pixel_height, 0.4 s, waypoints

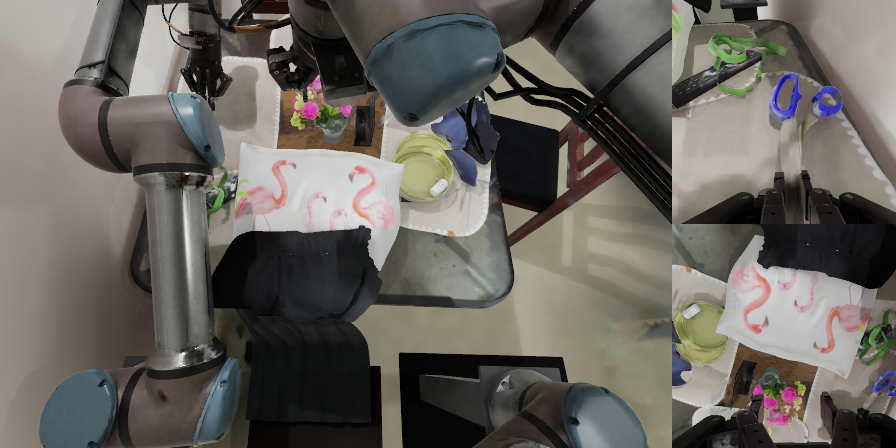R -18 371 369, -6 94 33, -98 0 -20, 54. L -349 710 644, -16 77 -62, -97 0 25, 16. Camera 760, 0 92 39, 100 0 0

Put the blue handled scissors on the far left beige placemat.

R324088389500500500499 L209110036500500500484
